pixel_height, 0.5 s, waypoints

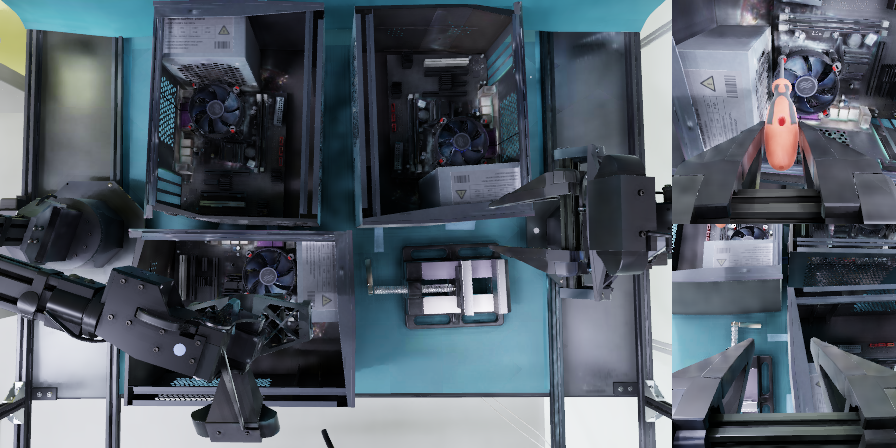R 199 473 20, -71 70 -1, -1 1 100, 42. L -90 590 -94, 9 100 0, -100 9 -2, 22. Camera 830, 2 100 5, 100 -2 0

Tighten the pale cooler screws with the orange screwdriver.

R504226357500501499501 L266311244510606499478
